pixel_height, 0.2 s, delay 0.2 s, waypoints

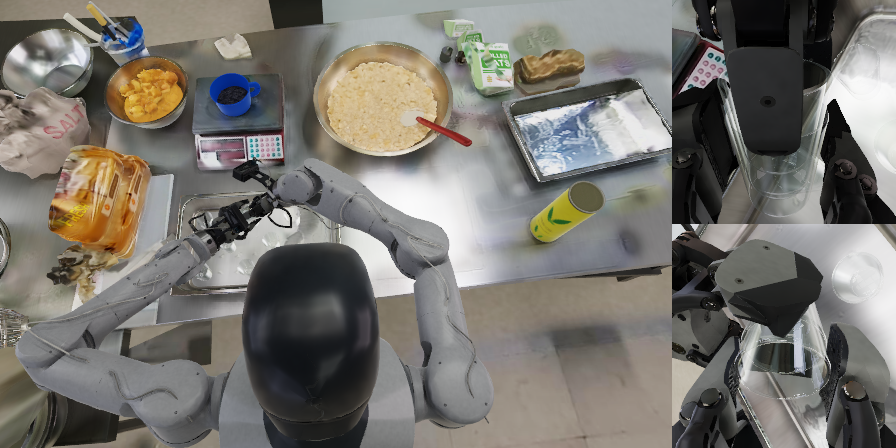R -254 1021 440, -71 71 -2, 48 50 72, 50. L -261 1040 447, 63 32 71, 52 50 -69, 51. Camera 1209, -2 93 36, 100 2 0

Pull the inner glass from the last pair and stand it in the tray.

R255208202501500500458 L249212164498497502459
